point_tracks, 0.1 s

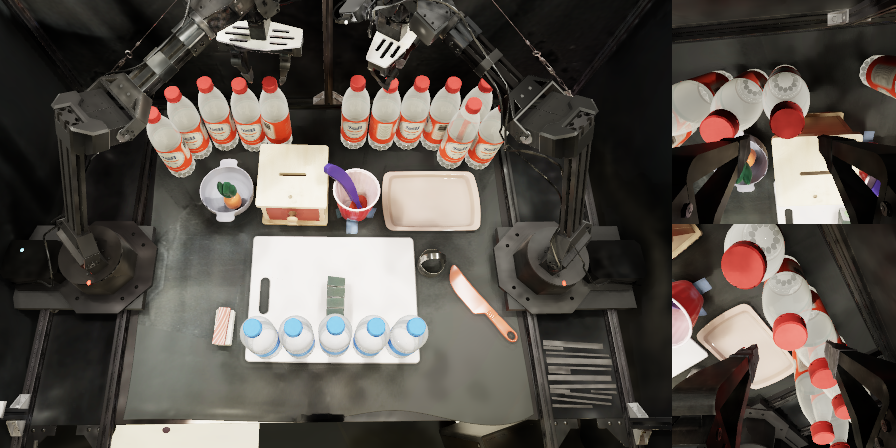R 113 -296 947, 0 38 93, 52 -79 32, 52. L -138 -288 941, -1 37 93, 100 7 -2, 51. Camera 1020, 1 -37 -93
0: (400.3, 29.2, 0.836)
1: (384.0, 87.5, 0.936)
2: (401.3, 62.4, 0.959)
10: (257.3, 32.7, 0.830)
11: (283.9, 79.3, 0.940)
12: (247.9, 76.9, 0.941)

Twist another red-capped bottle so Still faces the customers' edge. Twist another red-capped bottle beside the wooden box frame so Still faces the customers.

0: (400.8, 28.3, 0.833)
1: (384.2, 86.6, 0.933)
2: (401.4, 61.3, 0.956)
10: (256.4, 31.4, 0.828)
11: (283.5, 77.7, 0.939)
12: (247.1, 75.3, 0.940)
